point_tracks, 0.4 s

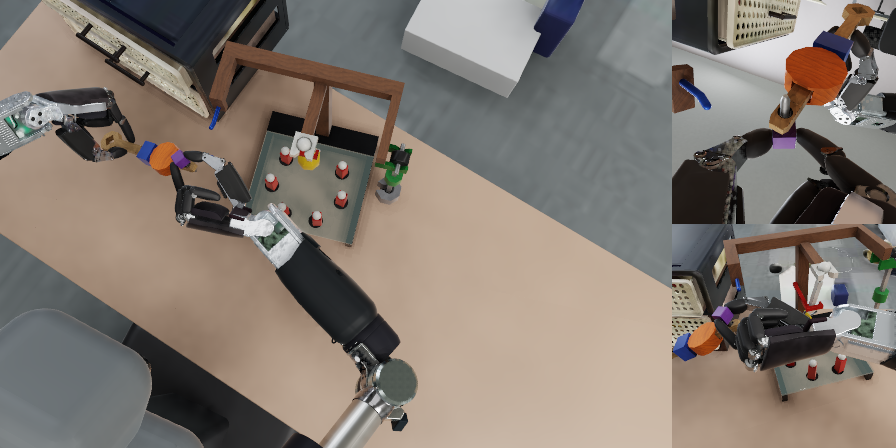R -228 -95 898, -64 -77 -2, -77 64 7, 17, tips 23 29 159, 9 54 148, -2 34 79, -16 33 80, -26 24 71. L -332 -124 979, 47 39 79, 45 -88 17, 13, tips -23 31 158, -10 53 146, 2 34 81, 17 32 80, 27 23 72. Camera 1097, 1 -23 -97
0: (232.9, 222.4, 0.900)
1: (189.8, 151.3, 0.897)
2: (171.1, 167.4, 0.899)
3: (0.023, 0.029, 0.159)
4: (0.009, 0.054, 0.148)
5: (-0.002, 0.034, 0.079)
6: (-0.016, 0.033, 0.080)
7: (-0.026, 0.024, 0.071)
10: (66.6, 105.6, 0.885)
11: (133.3, 137.8, 0.982)
12: (122.9, 155.4, 0.976)
13: (-0.023, 0.031, 0.158)
14: (-0.010, 0.053, 0.146)
15: (0.002, 0.034, 0.081)
16: (0.017, 0.032, 0.080)
17: (0.027, 0.023, 0.072)

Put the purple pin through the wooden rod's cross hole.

0: (233.4, 222.4, 0.901)
1: (196.1, 146.6, 0.897)
2: (166.8, 171.4, 0.901)
3: (0.023, 0.024, 0.160)
4: (0.009, 0.061, 0.150)
10: (66.7, 105.8, 0.884)
11: (131.5, 141.4, 0.980)
12: (125.1, 152.2, 0.977)
14: (-0.010, 0.052, 0.146)
